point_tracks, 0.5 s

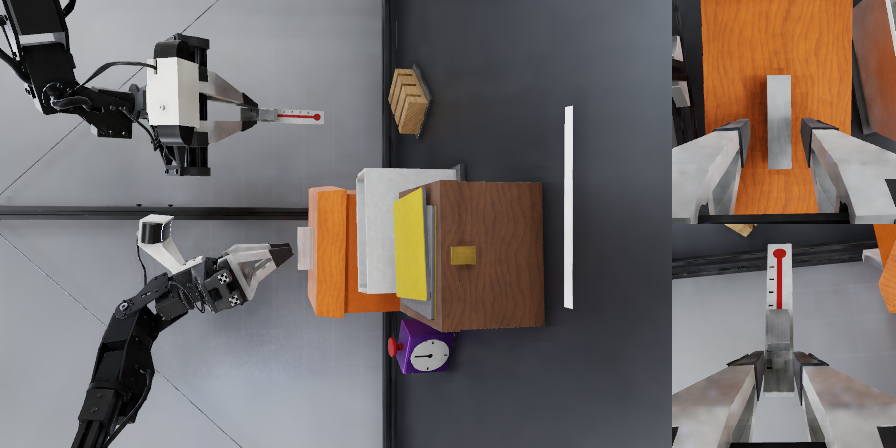R -112 -135 561, 77 -5 64, -2 99 11, 16. L -72 36 616, 91 -41 9, 16 13 -98, 28. Camera 227, -98 0 -17
0: (143.4, 102.8, 0.484)
1: (244.7, 99.2, 0.559)
2: (244.8, 128.8, 0.563)
10: (199.9, 288.9, 0.605)
11: (283.7, 254.3, 0.592)
12: (282.2, 247.7, 0.639)

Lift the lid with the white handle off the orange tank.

0: (143.4, 102.8, 0.484)
1: (244.8, 105.7, 0.560)
2: (244.8, 122.4, 0.562)
10: (214.8, 287.5, 0.606)
11: (298.7, 252.9, 0.594)
12: (295.9, 246.5, 0.641)
